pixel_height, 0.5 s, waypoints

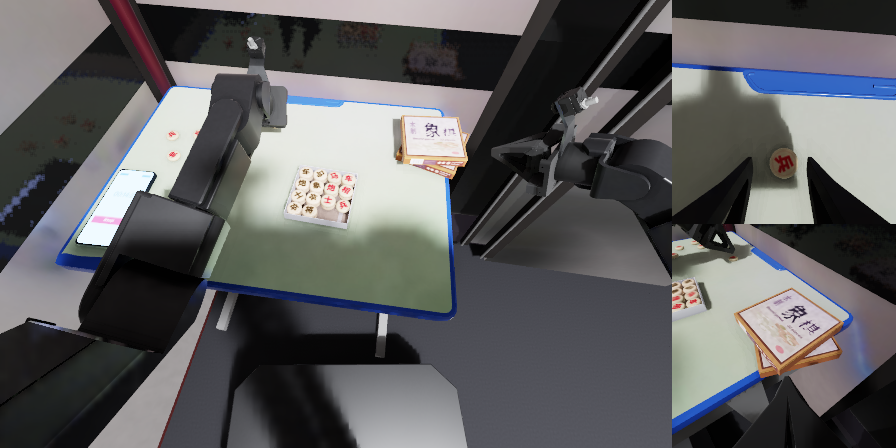R 273 373 358, -67 43 60, 67 0 75, 0. L -135 412 506, 4 74 67, 100 0 -6, 42. Base. Camera 449, 0 86 51, 100 0 0

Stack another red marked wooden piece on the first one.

R499153075500500500500 L220116052502471500501 B500500499
